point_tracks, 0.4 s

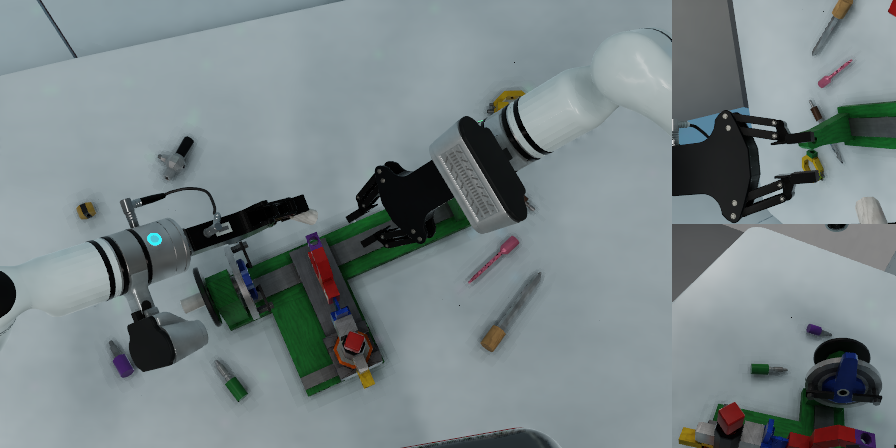R 33 1 890, -67 42 61, -51 -86 3, 24. L -48 -17 898, 76 -28 58, -53 25 81, 15. Camera 1063, 0 -27 -96
0: (451.8, 173.3, 0.817)
1: (377.2, 242.8, 0.890)
2: (356.2, 207.6, 0.891)
10: (195.2, 240.7, 0.828)
11: (283.8, 212.9, 0.912)
12: (299.6, 204.1, 0.883)

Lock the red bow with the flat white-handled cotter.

0: (473.2, 180.7, 0.826)
1: (380.9, 238.9, 0.887)
2: (369.2, 200.2, 0.894)
10: (197.6, 237.9, 0.827)
11: (289.5, 207.8, 0.905)
12: (298.4, 202.6, 0.888)
